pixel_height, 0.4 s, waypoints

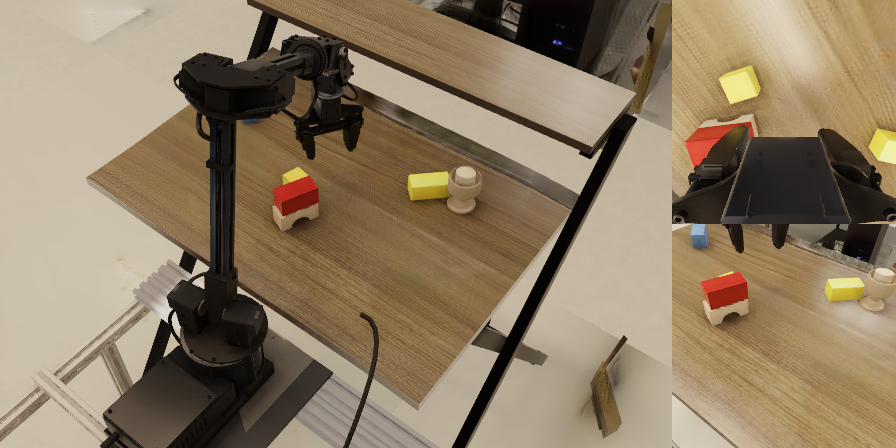R -19 725 791, -1 100 -1, 94 1 34, 50. Camera 824, -1 75 66, 100 1 0

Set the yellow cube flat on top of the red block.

R297163055502466499501
